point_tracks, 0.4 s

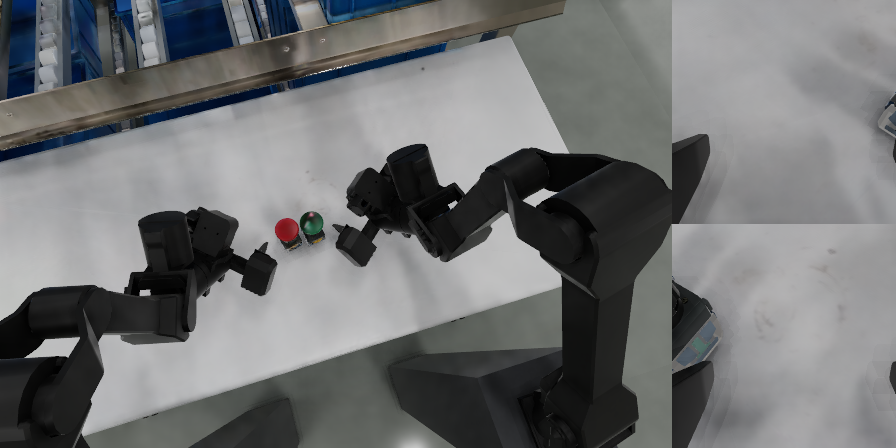R 28 -30 752, -60 -12 79, 53 -80 28, 86. L -162 22 729, 29 -38 88, 91 40 -13, 86. Camera 746, 1 -30 -95
0: (401.3, 214.1, 0.657)
1: (335.8, 231.5, 0.737)
2: (367.2, 183.6, 0.767)
10: (199.6, 270.7, 0.624)
11: (267.8, 249.6, 0.722)
12: (212.8, 224.4, 0.736)

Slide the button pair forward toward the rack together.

0: (397.0, 215.4, 0.661)
1: (332.5, 232.7, 0.741)
2: (363.7, 184.8, 0.770)
10: (204.3, 269.6, 0.629)
11: (271.2, 248.4, 0.727)
12: (216.3, 223.8, 0.741)
